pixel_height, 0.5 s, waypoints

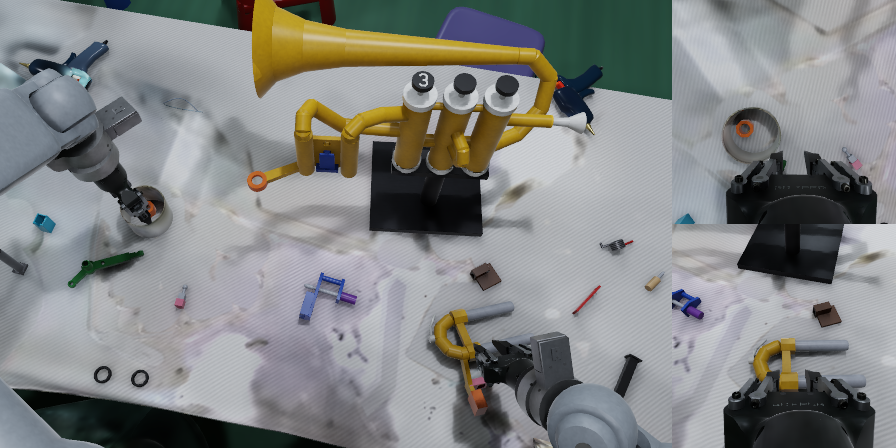R 245 946 217, -15 84 52, 98 5 20, 30. L -340 928 444, 10 99 -3, 68 -9 -73, 26. Camera 1046, 0 91 42, 100 0 0

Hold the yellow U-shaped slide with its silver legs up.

R480349079495498500499 L141211114503502511499
